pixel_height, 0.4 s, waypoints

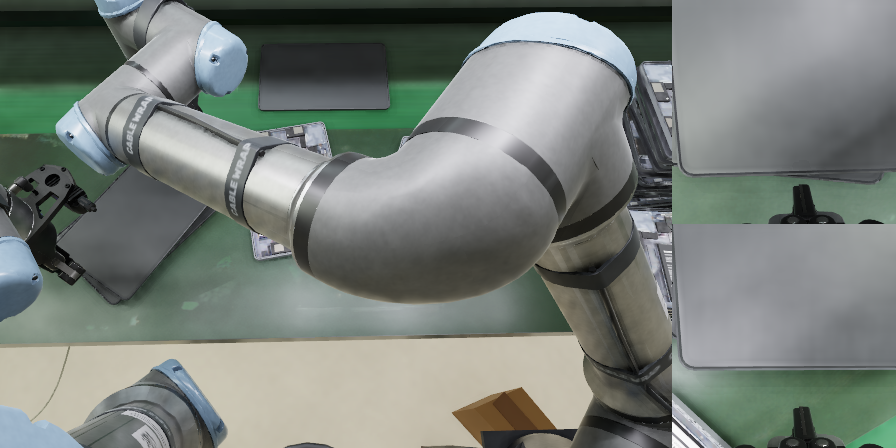R -241 692 475, 1 100 0, -84 1 55, 0. L -400 690 231, 0 100 0, 84 0 -55, 0. Camera 747, 1 91 41, 100 -1 0

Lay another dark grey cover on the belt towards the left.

R195142053500500500500 L072274054500500500501
